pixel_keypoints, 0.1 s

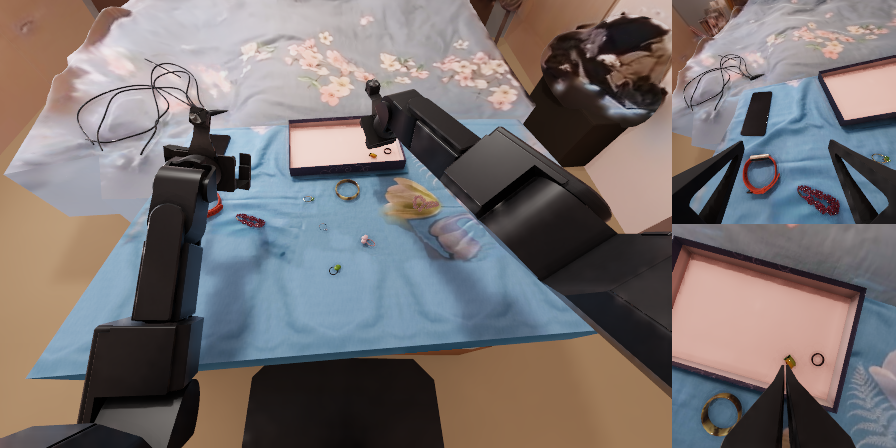R 95 -212 692, -18 7 98, 93 -31 19, 1. L -239 -131 557, -8 -45 89, 99 9 13, 99. Base. Camera 550, 0 -51 -86

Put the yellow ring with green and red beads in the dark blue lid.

R556347513533380509546375513 B500500500
